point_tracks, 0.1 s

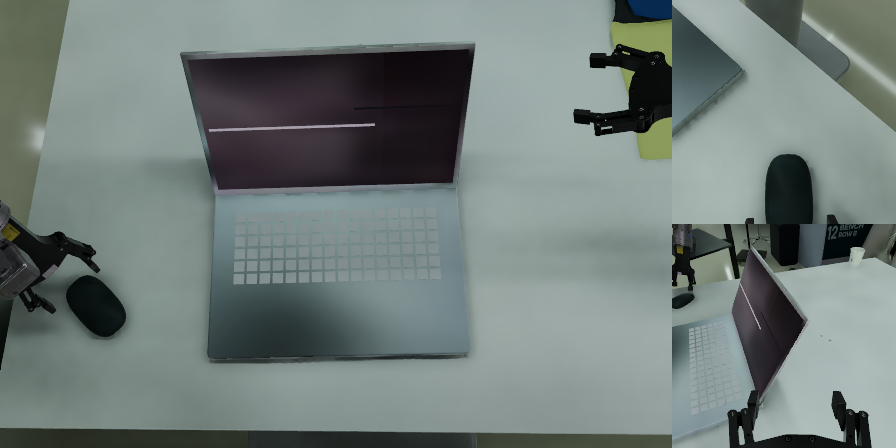R 293 -153 699, -85 -18 49, 36 -89 30, 70. L -362 81 836, 36 59 72, -68 69 -22, 70. Camera 864, -4 -33 -94
0: (718.2, 96.7, 0.640)
1: (586.1, 121.6, 0.686)
2: (604.4, 56.4, 0.712)
10: (1.2, 232.2, 0.750)
11: (41.8, 307.8, 0.826)
12: (93.6, 260.2, 0.846)

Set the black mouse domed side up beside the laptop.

0: (718.3, 96.8, 0.640)
1: (586.0, 122.0, 0.685)
2: (604.5, 56.2, 0.712)
10: (8.8, 239.2, 0.758)
11: (48.2, 313.5, 0.835)
12: (99.8, 265.9, 0.855)
